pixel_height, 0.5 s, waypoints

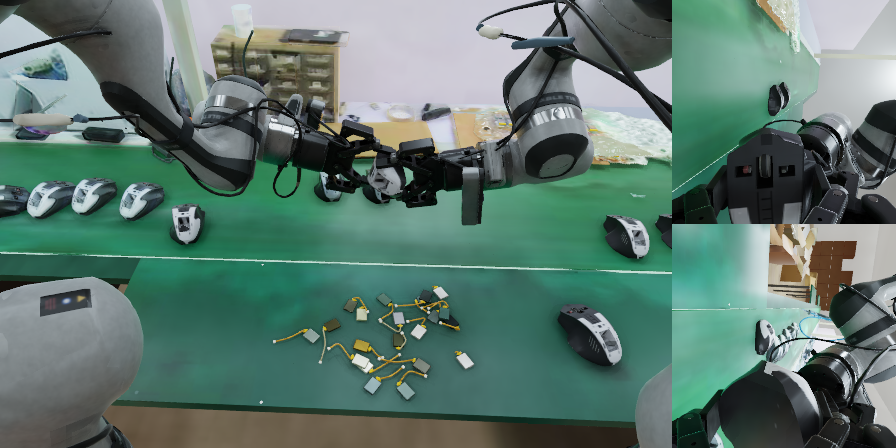R 84 484 637, -98 20 4, -20 -98 -4, 75. L 92 476 666, 97 24 -6, 24 -97 4, 71. Camera 647, 0 68 73, 100 0 0

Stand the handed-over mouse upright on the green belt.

R380181162499500500515 L388166168497499498459
